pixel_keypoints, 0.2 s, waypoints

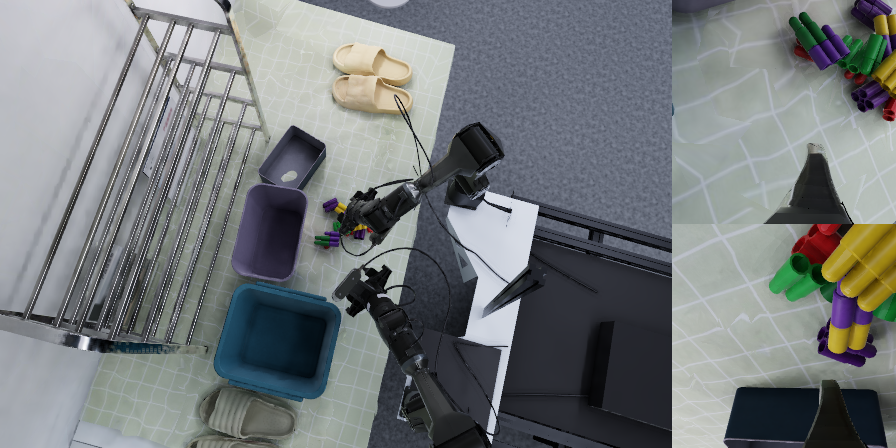R 32 -38 1252, -31 -9 95, -61 78 -13, 45. L 56 131 1160, -28 -36 89, 63 -77 -11, 46. Camera 1309, 0 -26 -97

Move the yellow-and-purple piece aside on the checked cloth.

R517481519513465518501489522 L539615500530566500515592500
